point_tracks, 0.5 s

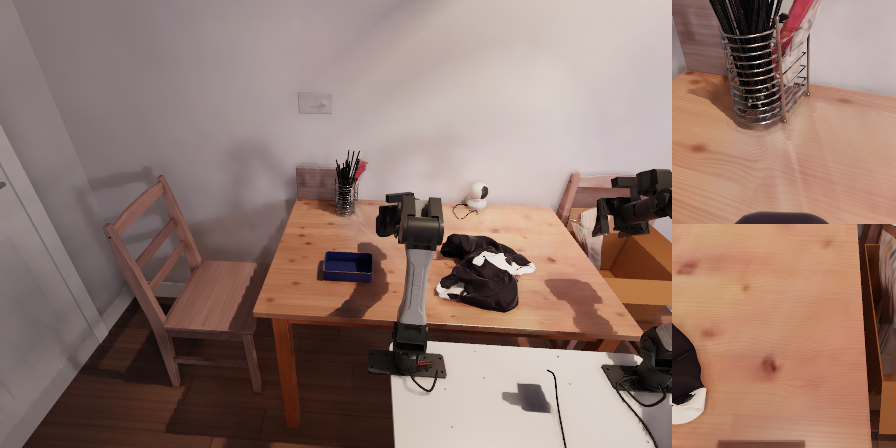R 811 33 1075, 3 18 98, 100 3 -4, 74. L 177 6 1314, -31 -28 91, 95 -12 29, 48. Camera 852, 0 -83 -55
0: (640.3, 228.3, 0.957)
1: (592.0, 234.6, 1.077)
2: (624.3, 235.4, 1.074)
10: (400.4, 235.9, 1.205)
11: (393.1, 224.4, 1.323)
12: (376.0, 226.7, 1.304)

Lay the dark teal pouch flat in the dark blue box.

0: (640.3, 228.3, 0.958)
1: (592.0, 234.6, 1.077)
2: (624.3, 235.5, 1.074)
10: (386.6, 225.1, 1.164)
11: (384.5, 229.6, 1.286)
12: (367.5, 230.0, 1.275)
